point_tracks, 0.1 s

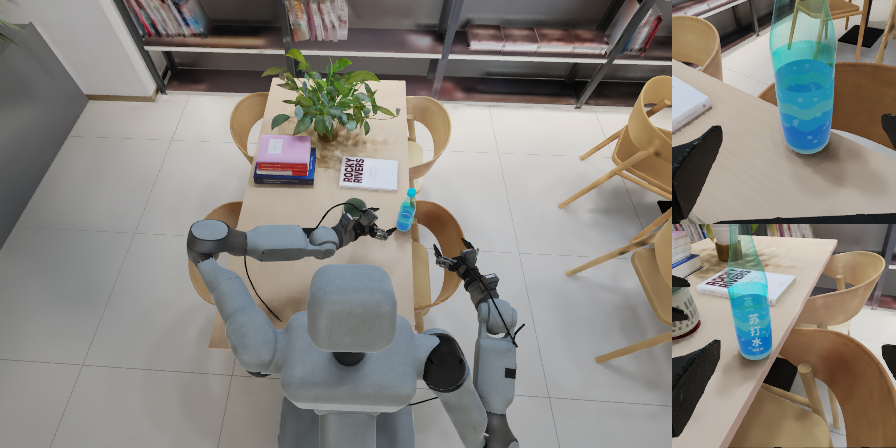R 374 58 1247, -24 -66 71, 97 -21 13, 100. L 189 -20 1354, 76 -25 60, 56 71 -43, 97. Camera 1271, -2 -51 -86
0: (465.0, 267.8, 1.161)
1: (430.8, 245.1, 1.239)
2: (464.2, 237.5, 1.255)
10: (364.3, 226.9, 1.283)
11: (398.1, 230.0, 1.329)
12: (378.1, 207.7, 1.380)

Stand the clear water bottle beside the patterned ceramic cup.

10: (366.5, 228.4, 1.291)
11: (401.0, 231.9, 1.332)
12: (381.0, 208.5, 1.385)
